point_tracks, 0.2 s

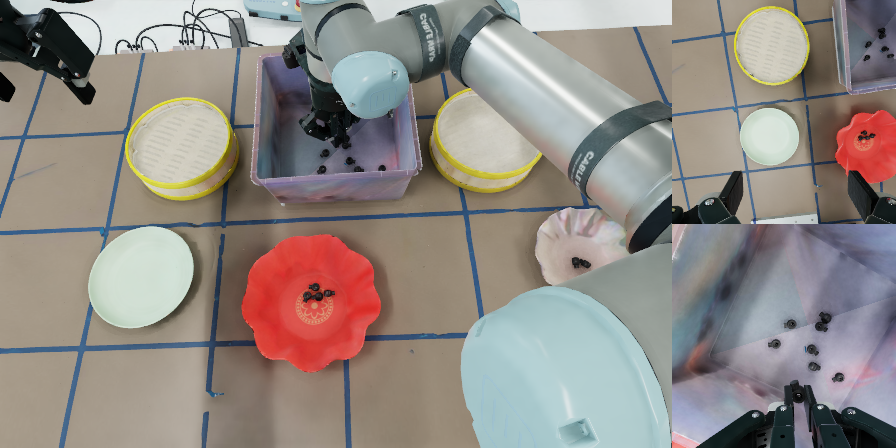R 4 -156 779, 5 41 91, 85 -50 17, 14. L -314 -139 476, 5 41 91, 99 7 -8, 89. Camera 791, -5 -41 -91
0: (335.0, 91.9, 0.669)
1: (330.3, 141.9, 0.776)
2: (346.4, 133.2, 0.782)
10: (-40.6, 1.8, 0.367)
11: (98.1, 99.7, 0.472)
12: (4.7, 95.5, 0.481)

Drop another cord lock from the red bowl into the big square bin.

0: (343.3, 95.8, 0.773)
1: (341.1, 137.8, 0.881)
2: (349.4, 133.3, 0.884)
10: (-40.6, 1.9, 0.367)
11: (98.2, 99.6, 0.472)
12: (4.7, 95.6, 0.481)
